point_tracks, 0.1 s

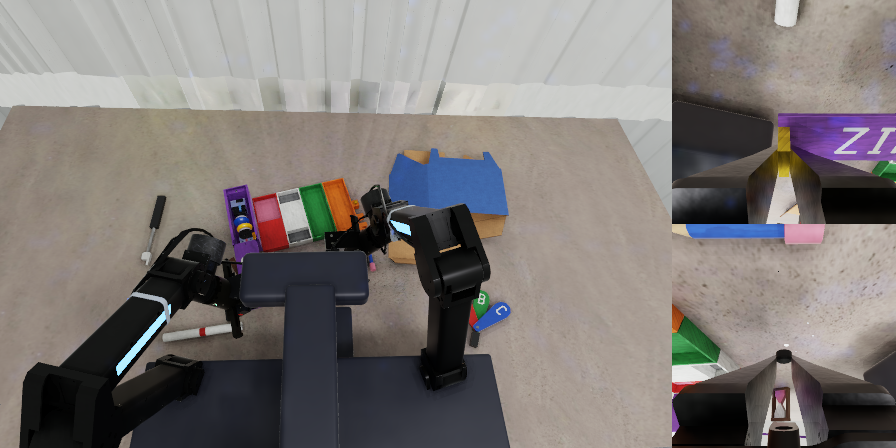R 11 91 977, -59 45 68, 11 87 -48, 13. L -178 175 849, 45 37 81, -28 -81 52, 8. Camera 945, 1 -49 -87
0: (371.2, 240.0, 0.896)
1: (339.6, 254.3, 0.985)
2: (341.1, 266.3, 0.969)
10: (215.5, 291.8, 0.752)
11: (253.2, 298.5, 0.856)
12: (255.4, 310.2, 0.842)

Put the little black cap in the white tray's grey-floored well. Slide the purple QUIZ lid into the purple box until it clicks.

0: (358.5, 229.2, 0.910)
1: (329.0, 247.7, 0.995)
2: (330.0, 254.8, 0.985)
10: (215.5, 290.9, 0.751)
11: (253.7, 299.0, 0.854)
12: (255.2, 307.5, 0.843)
